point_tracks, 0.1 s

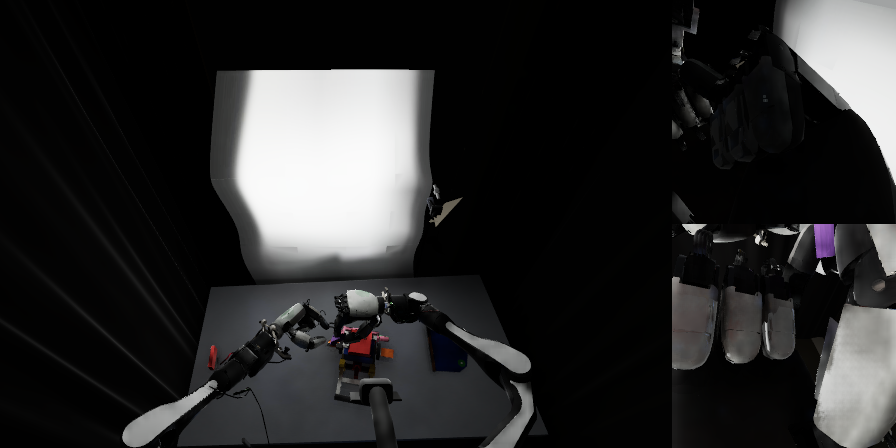R 16 327 929, -52 84 -15, 83 54 17, 12, tips 31 93 73, 33 55 78, 25 75 10, 40 75 -2, 55 74 -17. L -33 322 953, 96 -2 -29, 20 -67 72, 24, tips 35 -99 69, 35 -48 71, 16 -73 11, 31 -72 -3, 44 -72 -18. Camera 1193, -2 -71 -71
0: (362.5, 300.8, 0.947)
1: (337.1, 334.7, 0.926)
2: (346.1, 339.9, 0.932)
3: (0.031, 0.093, 0.073)
4: (0.033, 0.055, 0.078)
5: (0.025, 0.075, 0.010)
6: (0.040, 0.075, -0.002)
7: (0.055, 0.074, -0.017)
10: (287.8, 329.8, 0.988)
11: (326.4, 326.2, 0.969)
12: (323.0, 339.7, 0.937)
13: (0.035, -0.099, 0.069)
14: (0.035, -0.048, 0.071)
15: (0.016, -0.073, 0.011)
16: (0.031, -0.072, -0.003)
17: (0.044, -0.072, -0.018)

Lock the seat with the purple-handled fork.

0: (371.0, 299.4, 0.941)
1: (343.2, 331.2, 0.917)
2: (348.5, 335.6, 0.918)
10: (287.8, 329.8, 0.988)
11: (326.7, 325.2, 0.971)
12: (322.7, 341.0, 0.935)
13: (0.035, -0.098, 0.069)
16: (0.030, -0.072, -0.004)
